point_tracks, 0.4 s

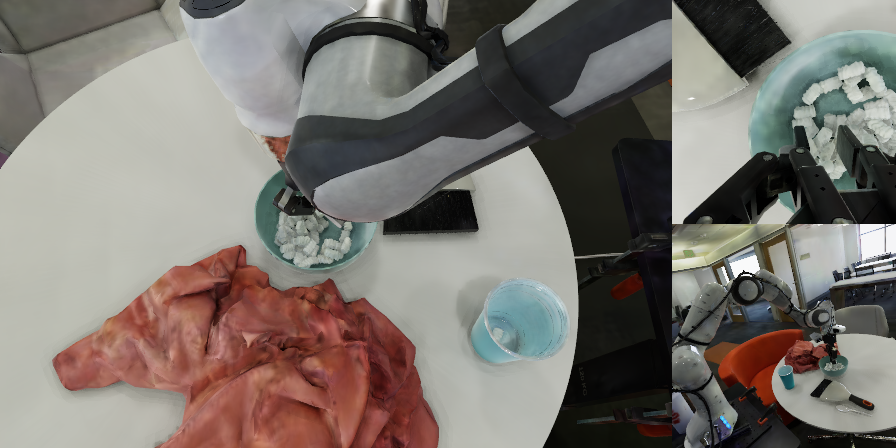R -7 -40 596, 19 35 92, -61 77 -16, 28. Camera 606, 0 -45 -89
0: (308.2, 149.1, 0.486)
1: (341.6, 180.5, 0.600)
2: (319.6, 207.9, 0.592)

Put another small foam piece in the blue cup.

0: (308.7, 162.3, 0.520)
1: (344.3, 188.2, 0.633)
2: (325.7, 216.3, 0.625)
